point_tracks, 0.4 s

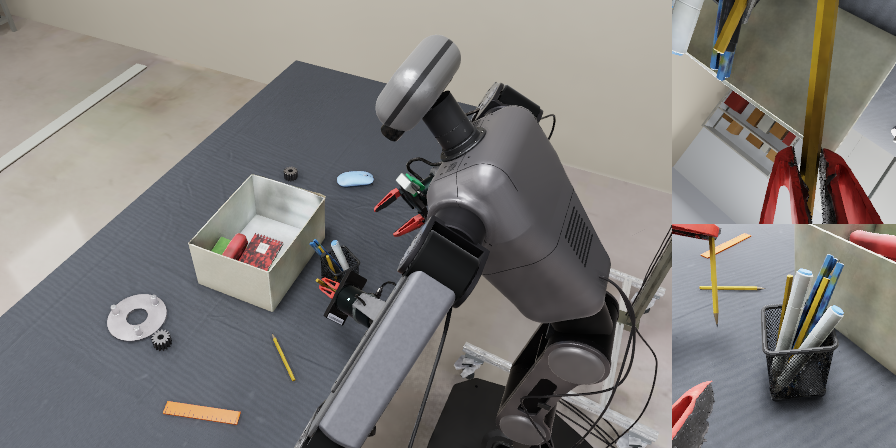R 129 -11 1391, -83 56 -5, -46 -62 64, 89. L -22 133 1254, -53 -21 82, -48 87 -9, 7. Camera 1127, 0 -72 -69
0: (430.9, 191.7, 1.397)
1: (401.9, 233.9, 1.356)
2: (378.3, 206.0, 1.426)
10: (357.1, 303.3, 1.155)
11: (322.8, 291.2, 1.253)
12: (328.7, 280.2, 1.255)

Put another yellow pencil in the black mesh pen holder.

0: (431.2, 191.7, 1.398)
1: (402.2, 234.0, 1.358)
2: (378.6, 205.8, 1.428)
10: (358.0, 263.4, 1.169)
11: (331.8, 238.5, 1.266)
12: (340.0, 234.7, 1.269)
